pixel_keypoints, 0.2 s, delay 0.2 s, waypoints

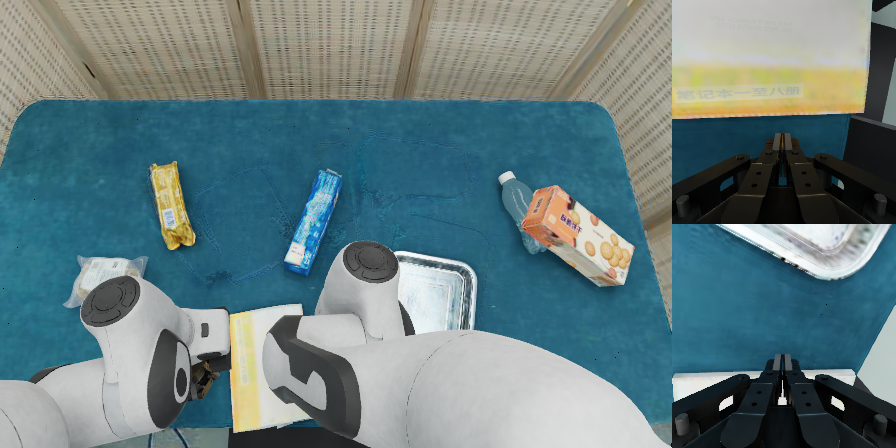R -17 231 805, -18 57 80, 26 81 -52, 1. L -220 260 789, 12 53 84, 16 83 -54, 1. Camera 880, 1 -37 -93

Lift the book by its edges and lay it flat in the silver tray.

R500653522487685517490697521 L354690525380725524380712520
